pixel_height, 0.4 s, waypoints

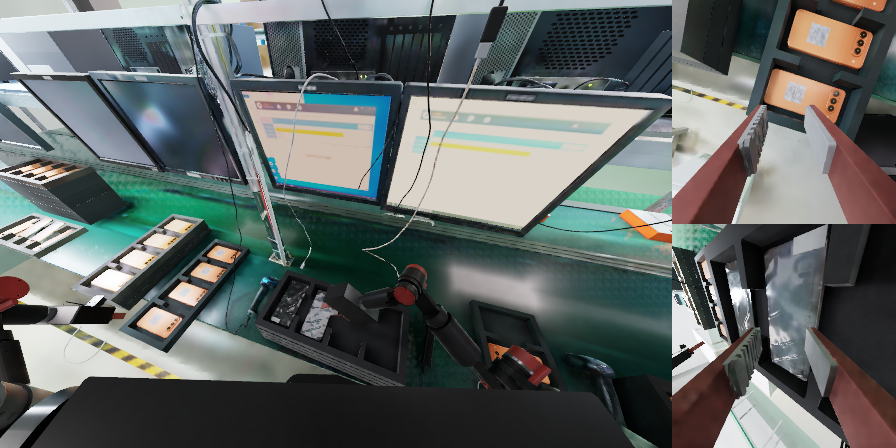R -27 623 262, -61 76 21, 72 64 -25, 35. L -736 640 249, 0 94 35, 100 0 0, 30. Base. Head 0 41. Camera 789, 0 68 73, 100 1 0

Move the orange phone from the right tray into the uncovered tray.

R330306194500500500501 L114316149500500500501 B500500500 E500500
